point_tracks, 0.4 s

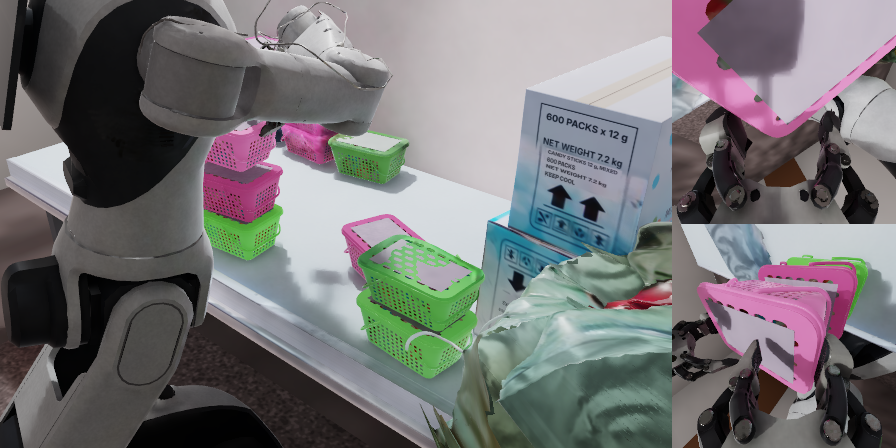R -169 -219 1465, -46 55 70, 66 74 -14, 60. L -328 -232 1490, 24 97 11, 41 0 -91, 82. Camera 833, -1 -87 -49
0: (280.2, 83.9, 1.382)
1: (245.7, 109.2, 1.471)
2: (269.8, 135.9, 1.460)
10: (171.9, 63.7, 1.478)
11: (191.5, 114.5, 1.444)
12: (181.6, 121.2, 1.537)

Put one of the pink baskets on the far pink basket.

0: (276.8, 78.6, 1.376)
1: (241.5, 103.5, 1.464)
2: (265.2, 130.1, 1.455)
10: (173.6, 60.7, 1.469)
11: (193.4, 111.2, 1.435)
12: (184.8, 118.5, 1.527)
